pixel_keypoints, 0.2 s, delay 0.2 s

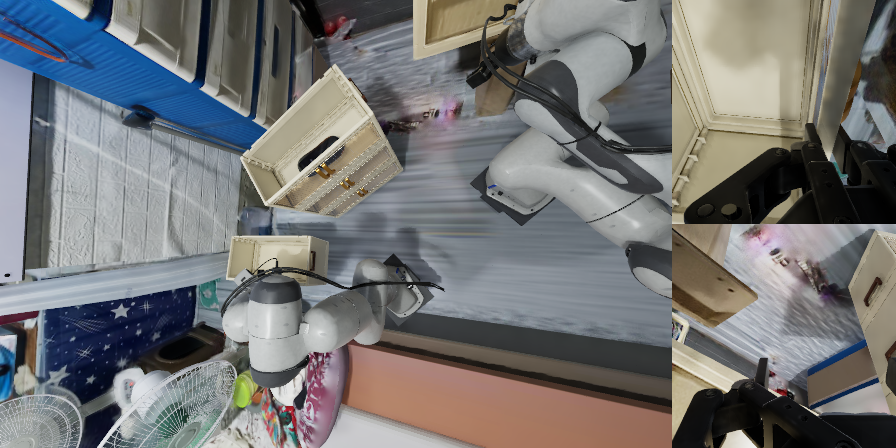R 372 -401 611, 6 -29 95, -66 71 26, 88. L -340 272 1147, -10 8 99, 0 100 -8, 15. Camera 1372, -39 -5 -92

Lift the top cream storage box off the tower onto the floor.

L439584567444580561444575559
